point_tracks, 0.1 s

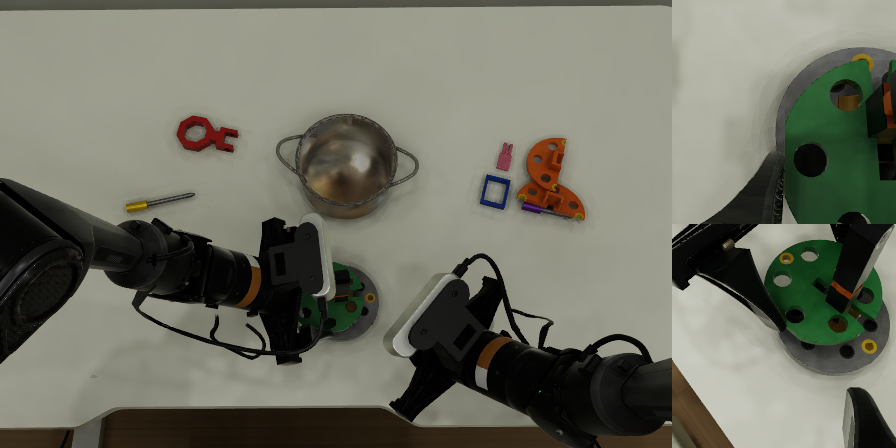R 77 111 783, -55 -15 82, 62 -73 28, 26. L -24 86 869, 58 21 78, 13 93 -35, 82. Camera 885, 0 -37 -93
0: (492.0, 363.8, 0.684)
1: (396.6, 346.1, 0.776)
2: (422.3, 312.6, 0.789)
10: (245.9, 281.8, 0.775)
11: (321.2, 340.4, 0.851)
12: (310.5, 256.0, 0.887)

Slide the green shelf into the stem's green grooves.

0: (492.0, 363.9, 0.684)
1: (396.8, 345.9, 0.776)
2: (422.2, 312.7, 0.789)
10: (254.3, 281.4, 0.777)
11: (329.5, 337.8, 0.853)
12: (318.3, 257.8, 0.888)
